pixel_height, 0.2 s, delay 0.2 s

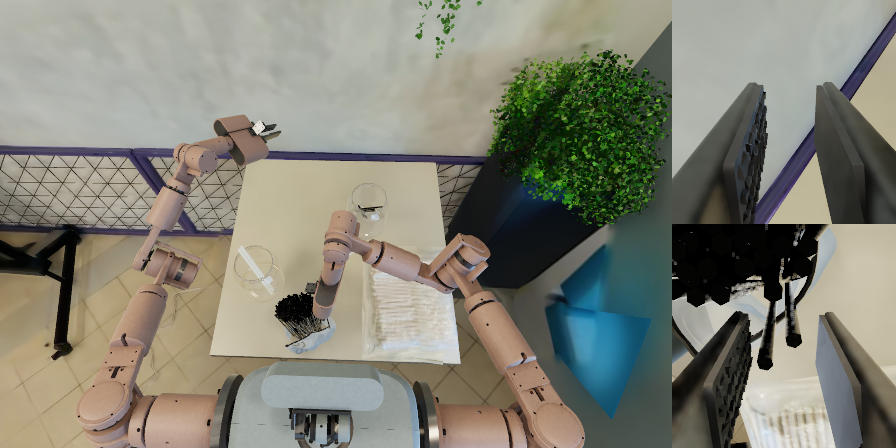R -32 1043 318, -10 99 -5, 25 7 97, 28. L -197 887 837, 59 45 68, 57 37 -74, 18. Camera 1239, 0 87 49, 100 0 0

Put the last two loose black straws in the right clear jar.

R324304192500500500474 L275132349500500500500
